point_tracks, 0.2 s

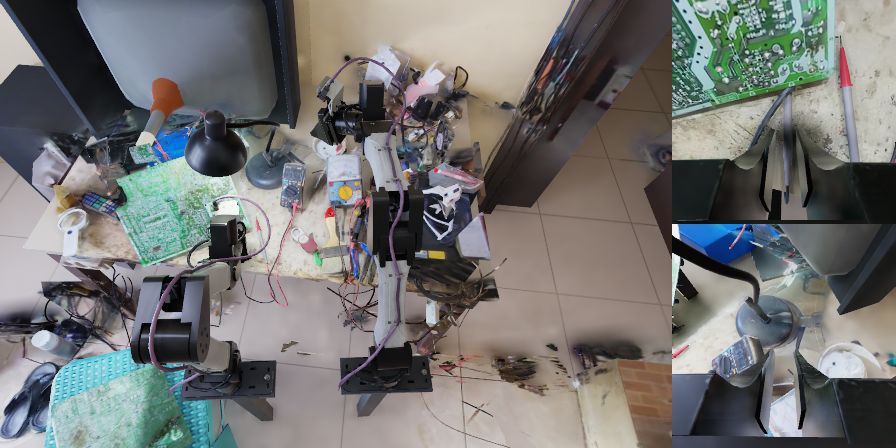R -52 -249 1020, -84 -23 48, 46 -77 44, 18. L -268 62 1049, -15 -30 94, 98 -14 11, 20. Camera 948, 2 -53 -85
0: (355.9, 135.0, 0.962)
1: (312.7, 134.3, 1.012)
2: (319.7, 124.7, 1.029)
10: (232.1, 264.7, 0.936)
11: (244.4, 245.7, 1.051)
12: (229.3, 247.8, 1.047)

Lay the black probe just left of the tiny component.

0: (355.8, 135.0, 0.963)
1: (312.7, 134.2, 1.012)
2: (319.7, 124.6, 1.029)
10: (232.2, 264.6, 0.936)
11: (240.6, 246.2, 1.050)
12: (233.2, 247.2, 1.048)
